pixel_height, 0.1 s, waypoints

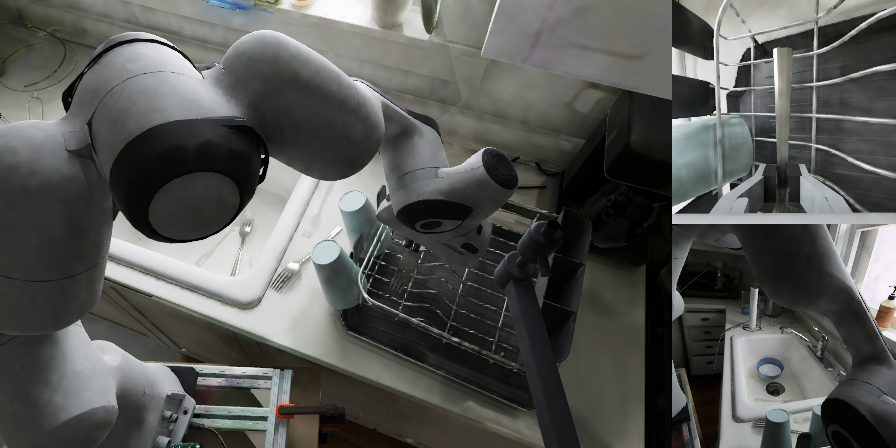R 154 760 407, -28 96 7, 87 29 -39, 8. Camera 848, 0 86 51, 100 0 0

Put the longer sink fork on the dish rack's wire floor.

R413243085506501500493
